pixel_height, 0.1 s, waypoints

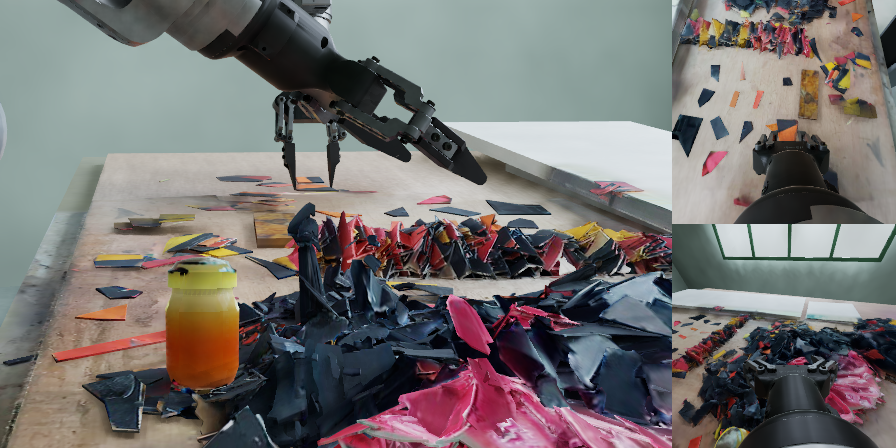R 76 115 777, 75 58 33, 40 0 -92, 102. L -27 239 1484, 7 94 -33, -98 0 -20, 46. Camera 284, 0 20 98, 100 -1 0

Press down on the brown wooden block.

L297186044499503500495
